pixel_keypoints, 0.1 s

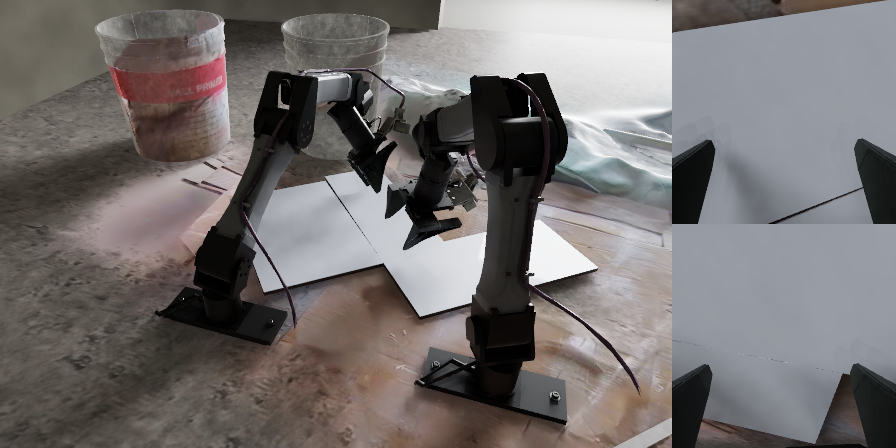R 133 10 1016, -15 69 70, 34 70 -62, 87. L 90 -99 1177, 57 76 31, 18 25 -95, 86. Camera 644, 0 -82 -57

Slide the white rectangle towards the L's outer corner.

R571433486548470490568526491 L499361497532430504521414506
